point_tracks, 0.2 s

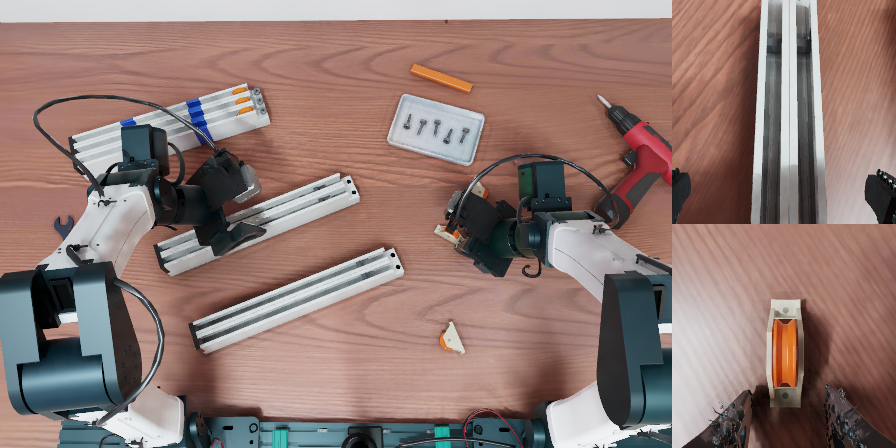R 214 28 924, -41 7 91, 51 -81 29, 35. L -137 -25 882, 67 1 74, 37 86 -35, 81. Camera 900, -4 -34 -94
0: (518.1, 237.8, 0.815)
1: (458.9, 254.8, 0.916)
2: (473.6, 227.3, 0.932)
10: (181.7, 205.0, 0.793)
11: (259.0, 235.7, 0.865)
12: (238.5, 181.1, 0.900)

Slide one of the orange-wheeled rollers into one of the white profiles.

0: (518.3, 238.0, 0.817)
1: (460.0, 256.0, 0.918)
2: (474.5, 229.5, 0.934)
10: (156.8, 212.2, 0.780)
11: (235.9, 242.0, 0.856)
12: (216.4, 185.3, 0.887)
